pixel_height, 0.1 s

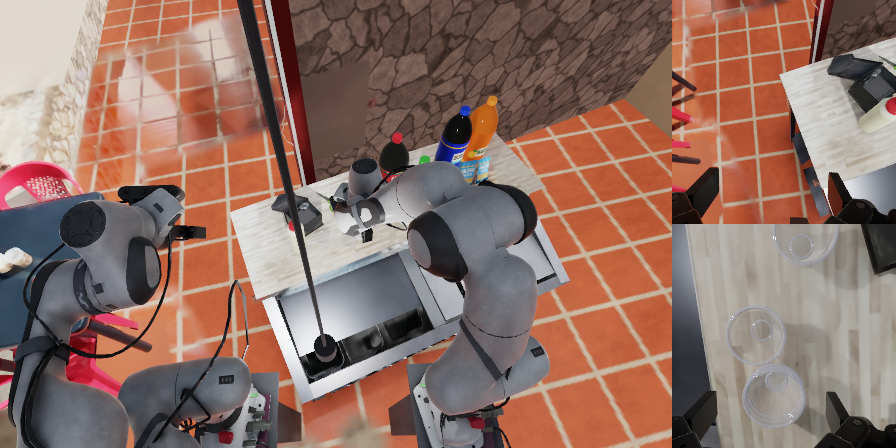R 60 1076 623, 0 100 0, -31 0 95, 88. L -396 744 425, -3 89 45, 100 2 3, 88. Camera 1135, -2 85 52, 100 2 0

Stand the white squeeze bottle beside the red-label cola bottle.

R360230058500500500499
